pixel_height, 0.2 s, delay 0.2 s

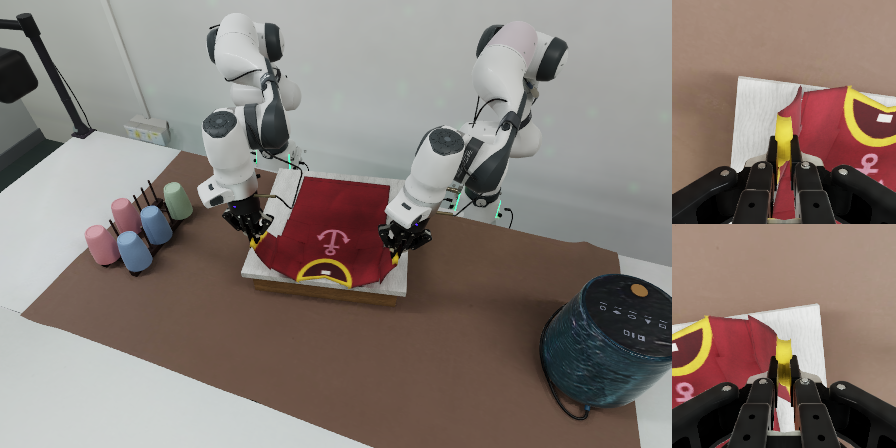R -209 825 733, 7 100 -1, -95 7 29, 11. L 150 823 681, -18 98 0, -98 -18 -2, 12. Camera 1047, 0 73 69, 100 0 0

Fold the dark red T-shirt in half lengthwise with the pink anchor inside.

R257240211500500501489 L384254213499511497489
